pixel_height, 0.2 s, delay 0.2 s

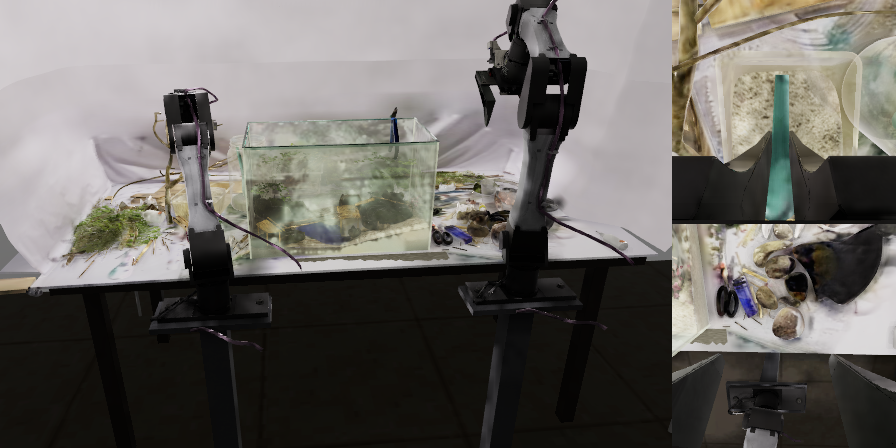R 393 278 1231, -6 88 46, 99 1 10, 87. L -381 485 1437, 9 83 56, 99 -2 -14, 14. Camera 578, 0 40 91, 100 0 0

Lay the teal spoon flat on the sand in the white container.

R505119301 L204181078498498501486
